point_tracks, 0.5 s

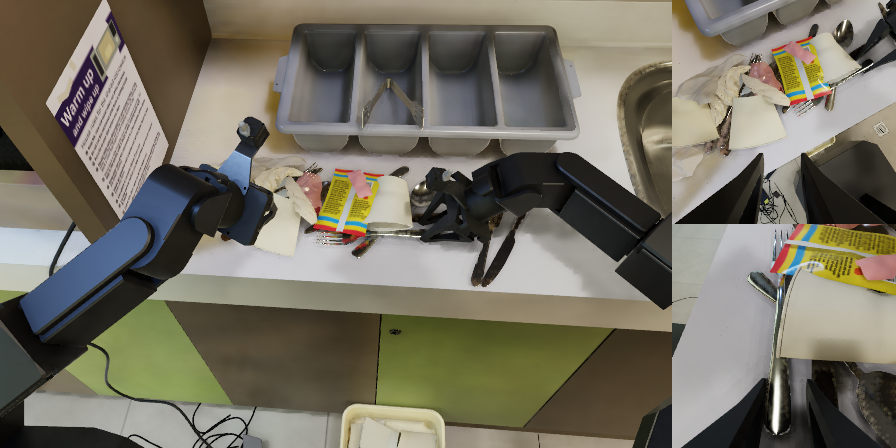R 146 8 884, -70 41 58, -2 -83 56, 29. L -99 -22 732, 37 2 93, 84 42 -34, 29. Camera 1650, -4 -56 -83
0: (491.6, 196.1, 0.814)
1: (428.8, 242.1, 0.870)
2: (425.4, 216.5, 0.898)
10: (209.0, 202.5, 0.621)
11: (276.1, 214.9, 0.724)
12: (247.0, 199.9, 0.740)

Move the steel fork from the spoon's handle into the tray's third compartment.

0: (490.1, 201.3, 0.816)
1: (427.1, 240.0, 0.880)
2: (425.6, 229.6, 0.892)
10: (209.0, 202.6, 0.620)
11: (276.4, 215.1, 0.724)
12: (246.8, 199.7, 0.740)
